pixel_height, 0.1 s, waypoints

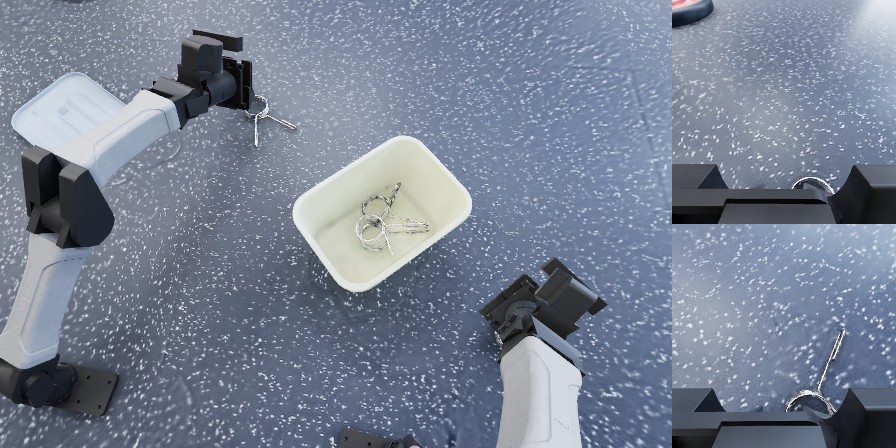R 302 697 77, 39 86 33, 64 0 -77, 46. L -227 687 594, 22 59 78, 96 -1 -26, 45. Camera 717, -1 93 37, 100 1 0

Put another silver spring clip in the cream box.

R502323019500500500499 L245101021497503502501
